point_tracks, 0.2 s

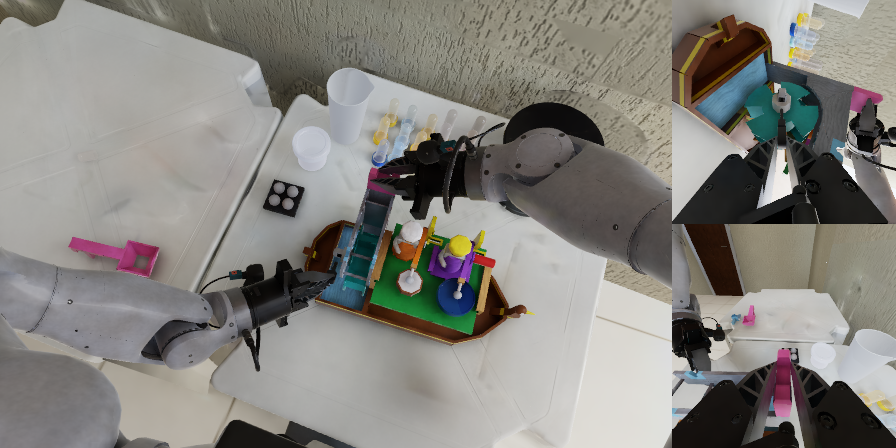R 68 -76 747, -83 -4 56, 30 -88 38, 14. L -9 98 791, 87 -23 44, 13 -75 -65, 8. Camera 897, 0 -39 -92
0: (450.3, 175.7, 0.680)
1: (375.6, 185.6, 0.741)
2: (381.2, 168.0, 0.754)
10: (265.2, 303.1, 0.738)
11: (332.0, 276.0, 0.782)
12: (329.9, 287.2, 0.800)

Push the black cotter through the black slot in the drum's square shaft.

0: (450.3, 175.6, 0.680)
1: (376.7, 181.9, 0.744)
2: (380.1, 171.6, 0.751)
10: (266.4, 301.8, 0.743)
11: (332.7, 276.6, 0.788)
12: (331.2, 284.3, 0.801)
